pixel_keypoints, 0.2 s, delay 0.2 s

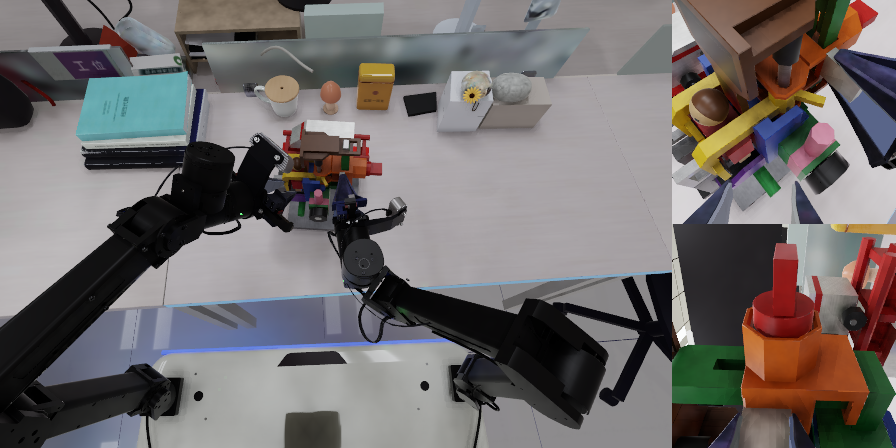R 14 -77 655, -14 -91 38, 0 38 92, 25. L -91 -61 622, 56 -24 79, 71 63 -31, 30. Camera 793, 1 -39 -92

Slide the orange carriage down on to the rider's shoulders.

R517528500507436518507443483 L410473496469470504452446500
